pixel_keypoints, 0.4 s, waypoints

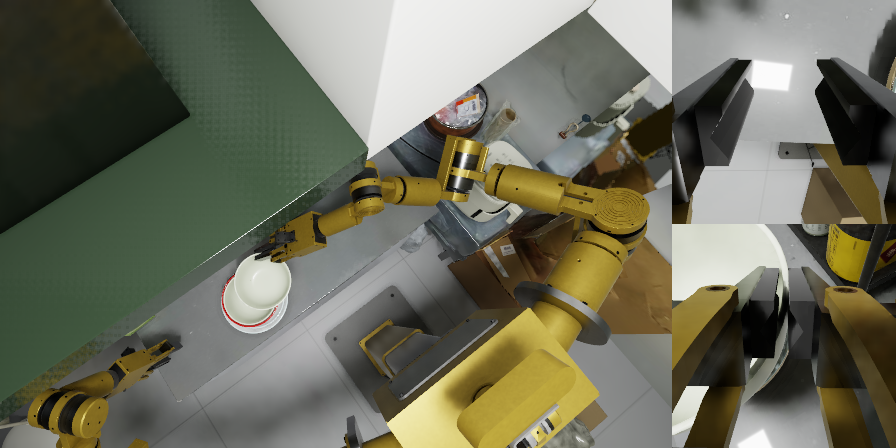R -200 81 1057, -72 31 62, -12 -93 34, 5. L -440 343 1057, 16 6 99, 68 -73 -6, 35. Camera 1244, 0 -23 -97

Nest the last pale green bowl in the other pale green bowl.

R434553518408575518407566515 L307711500344679500328704500
